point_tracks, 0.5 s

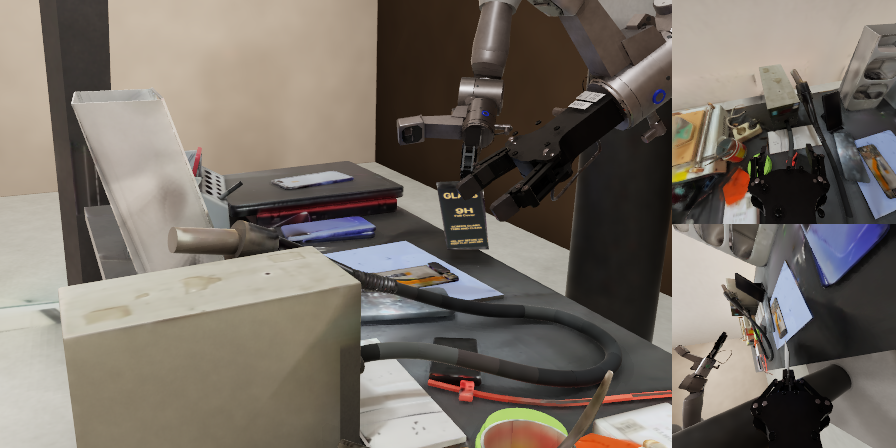R 213 -59 1162, -24 70 -68, 12 71 69, 2. L 139 -26 649, -80 60 0, -21 -27 94, 70. Camera 384, 0 -95 -30
0: (473.1, 142.8, 1.243)
1: (465.5, 182.9, 1.154)
2: (465.5, 192.9, 1.169)
10: (590.8, 117.4, 0.650)
11: (467.9, 185.2, 0.692)
12: (508.4, 208.5, 0.607)

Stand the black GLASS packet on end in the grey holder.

0: (474.5, 136.8, 1.237)
1: (467.6, 177.2, 1.148)
2: (467.5, 186.4, 1.162)
